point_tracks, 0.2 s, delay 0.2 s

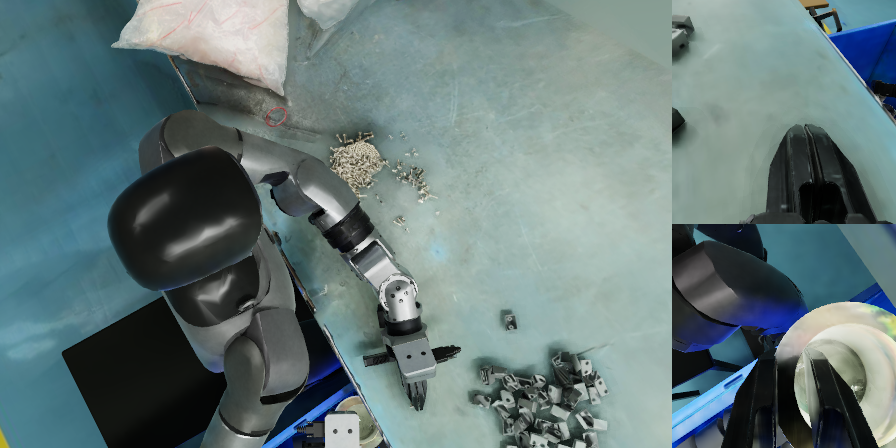R 6 283 1240, -4 -51 86, 100 -2 3, 13. L 115 249 1175, 18 96 23, -98 19 -4, 0. Camera 1212, 0 -20 -98
0: (343.6, 480.1, 1.136)
1: (328.7, 417.5, 1.239)
2: (351.4, 416.8, 1.240)
10: (404.5, 322.6, 1.148)
11: (411.3, 404.3, 1.175)
12: (425.4, 401.4, 1.176)

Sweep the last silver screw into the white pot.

0: (345.2, 481.8, 1.136)
1: (335.6, 418.6, 1.239)
2: (349.2, 418.2, 1.239)
10: (383.0, 335.9, 1.147)
11: (381.4, 417.2, 1.176)
12: (395.7, 415.9, 1.176)
